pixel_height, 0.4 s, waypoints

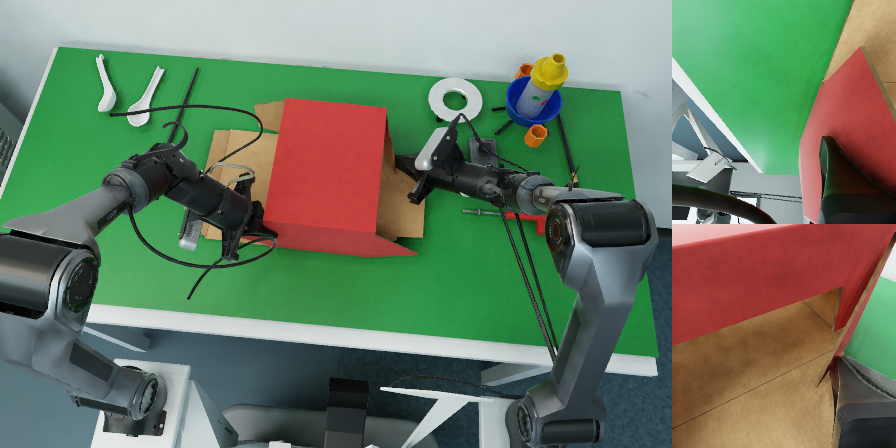R 124 822 459, -76 43 48, 54 1 84, 0. L -109 786 305, 59 80 -8, 12 1 99, 3. Camera 861, 0 93 38, 100 0 0

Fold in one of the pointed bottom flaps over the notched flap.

R371164039500503499500 L269233074500500501497
